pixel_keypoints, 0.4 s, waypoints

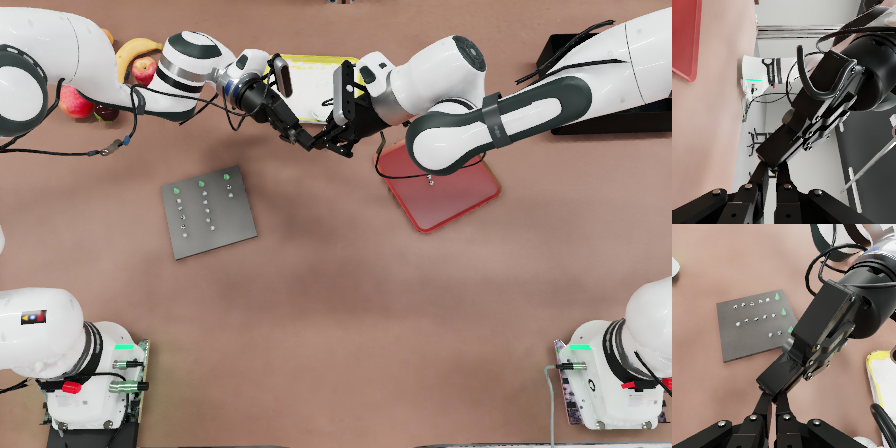R -34 -167 960, -69 26 67, -2 -94 35, 8. L -57 -167 961, 72 64 -26, -2 -35 -94, 11. Camera 1045, -1 -35 -94

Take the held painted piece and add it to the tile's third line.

R526342500483391497483365503 L430328499469375505470383494
